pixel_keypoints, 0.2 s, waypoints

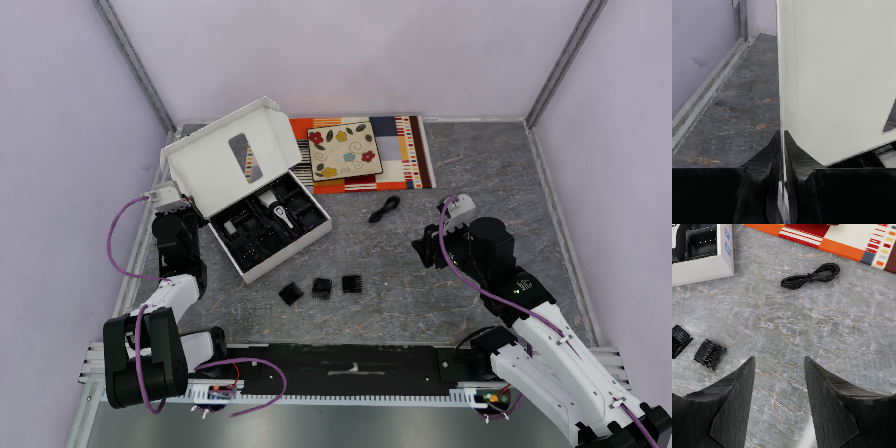R 190 33 852, -49 -45 74, 86 -36 35, 40. L -357 -62 951, -25 -81 52, 96 -30 0, 2. Camera 944, -3 -49 -87

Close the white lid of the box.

R627567500575531499598514501 L358529504358465501352468501
